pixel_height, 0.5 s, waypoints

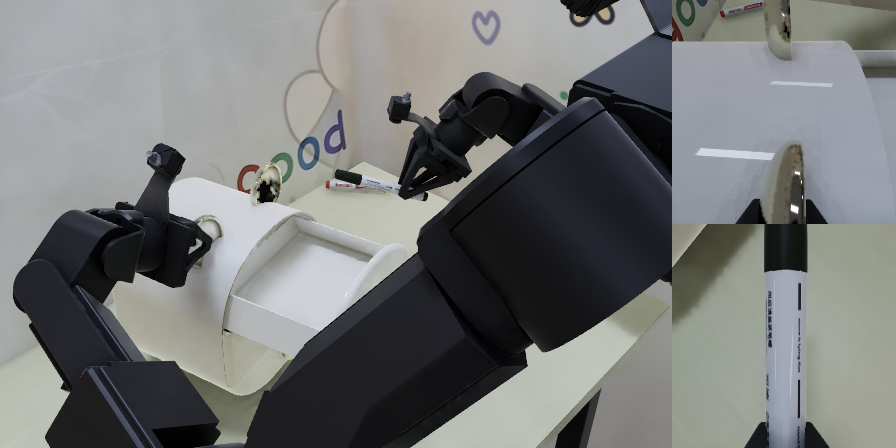R 100 658 1030, -62 78 -10, -9 5 99, 14. L -158 573 786, 46 50 74, 85 0 -53, 17. Camera 814, 0 57 82, 100 0 0

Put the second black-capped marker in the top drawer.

R358220220512436488486 L197241241500500500490
